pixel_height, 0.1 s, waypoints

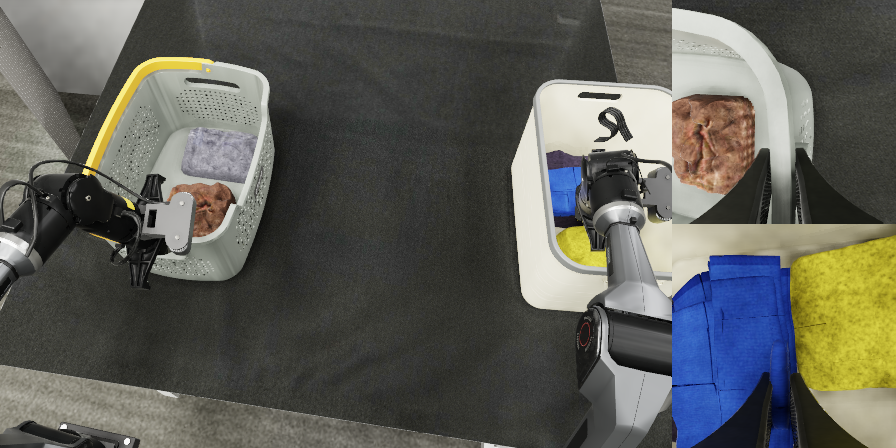R 441 803 447, 35 90 25, -9 30 -95, 9. L -242 743 357, 30 93 20, -6 23 -97, 11. Camera 922, 0 89 46, 100 0 0

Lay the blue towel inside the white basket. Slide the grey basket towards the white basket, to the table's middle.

R595222105495500499491 L177242180501500501489
